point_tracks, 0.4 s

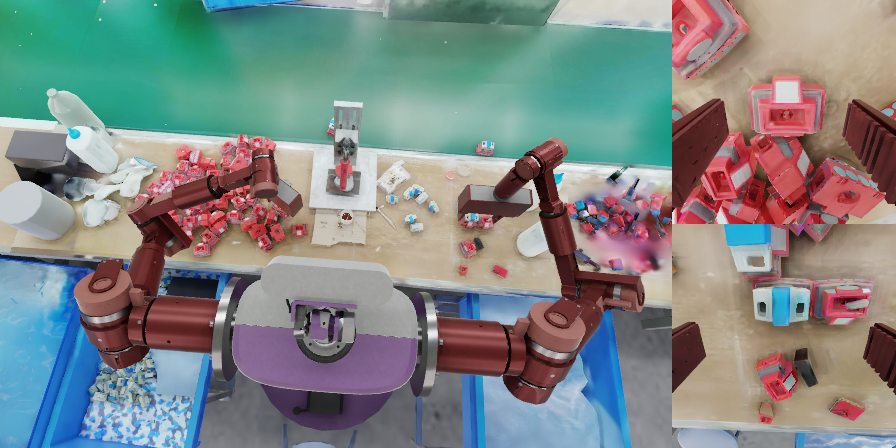R 404 -19 1143, -3 34 94, 100 8 0, 92. L -167 -56 1186, 0 32 95, 78 59 -20, 64. Camera 1148, 1 -32 -95
0: (494.3, 200.6, 1.030)
1: (458.0, 215.8, 1.143)
2: (497.1, 218.8, 1.143)
10: (274.0, 188.6, 1.073)
11: (290.5, 213.4, 1.178)
12: (269.1, 196.8, 1.195)

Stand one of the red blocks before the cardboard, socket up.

10: (275.0, 191.8, 1.093)
11: (290.5, 215.5, 1.198)
12: (270.7, 200.2, 1.214)
